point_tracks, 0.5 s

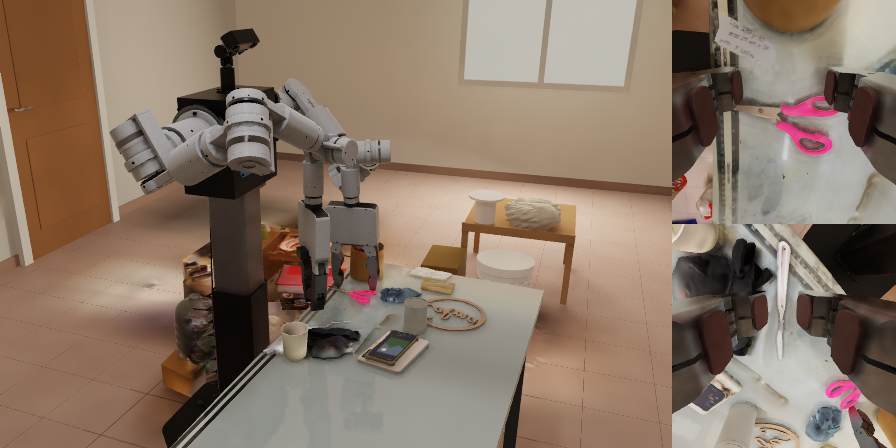R -61 219 1776, -1 94 35, -31 -33 89, 41. L 64 190 2038, 5 88 47, 95 10 -29, 101. Camera 895, 0 -94 -34
0: (313.8, 263.5, 1.734)
1: (317.0, 308.3, 1.748)
2: (310.9, 298.4, 1.803)
10: (354.7, 251.3, 1.981)
11: (374.8, 286.1, 2.021)
12: (338.0, 281.4, 2.056)

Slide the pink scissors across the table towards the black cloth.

0: (313.8, 263.6, 1.734)
1: (317.0, 308.3, 1.749)
2: (310.9, 298.6, 1.803)
10: (354.6, 251.6, 1.980)
11: (374.6, 286.5, 2.020)
12: (337.9, 281.7, 2.054)
